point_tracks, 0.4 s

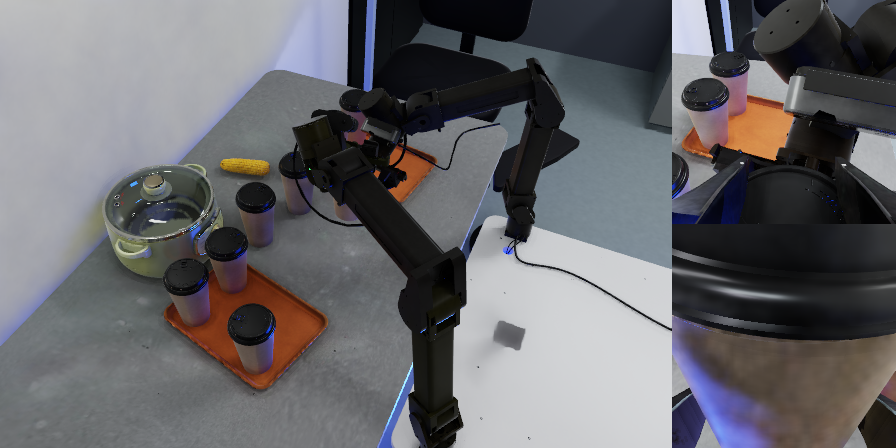R 30 -69 1273, -53 79 -29, -82 -40 40, 71. L 37 -153 1210, 31 -36 88, 95 21 -25, 46. Camera 1111, 0 -70 -72
0: (380.8, 146.0, 1.308)
1: (369.4, 199.0, 1.255)
2: (332.4, 182.0, 1.291)
10: (335.6, 162.1, 1.105)
11: (371.1, 148.1, 1.202)
12: (338.9, 142.1, 1.218)

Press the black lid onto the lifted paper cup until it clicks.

0: (380.7, 145.9, 1.309)
1: (361.2, 195.2, 1.263)
2: (340.5, 185.7, 1.284)
10: (335.6, 168.8, 1.117)
11: (369.8, 154.0, 1.214)
12: (338.4, 148.2, 1.230)
